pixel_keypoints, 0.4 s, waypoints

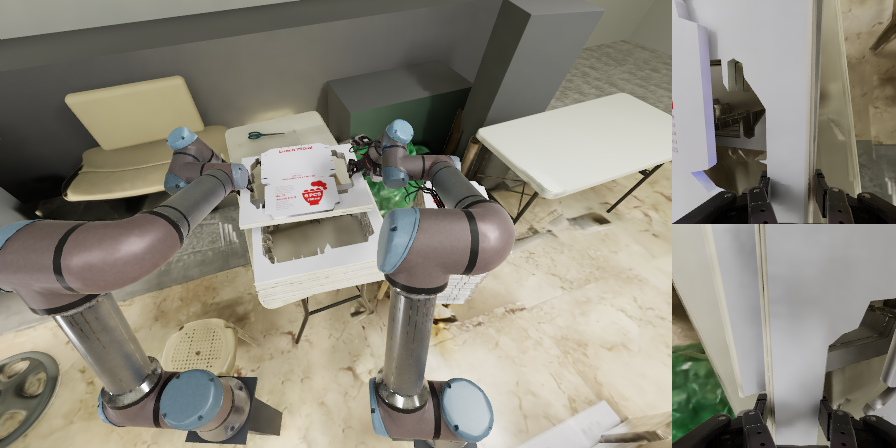R 81 -190 1110, -36 26 89, -93 -9 -35, 49. L -344 -124 1075, 34 39 86, -91 35 20, 43. Camera 958, -2 -62 -79

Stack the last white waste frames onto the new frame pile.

R553444415538464417530463428 L393473401413497408419493415
